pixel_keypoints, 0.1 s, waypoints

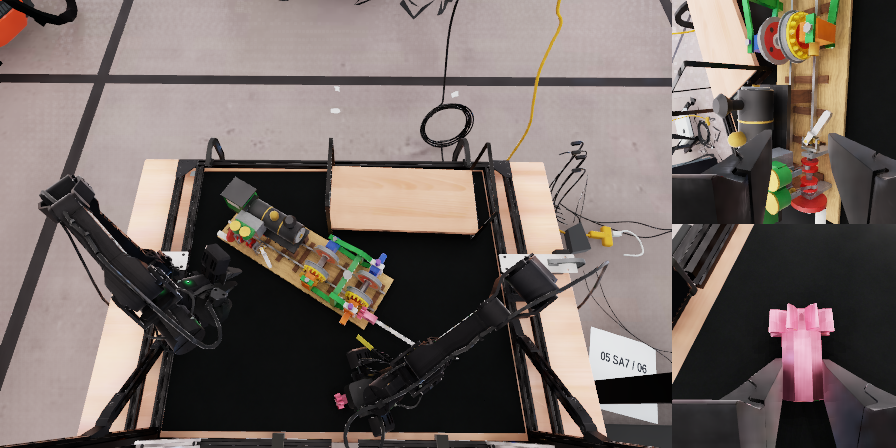R 32 401 935, -62 50 61, -32 -87 39, 20. L -215 116 858, 58 -12 80, -38 84 40, 29. Camera 1043, -1 -41 -91

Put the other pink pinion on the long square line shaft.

R550738475516768479512749475 L350603500398592498403570501
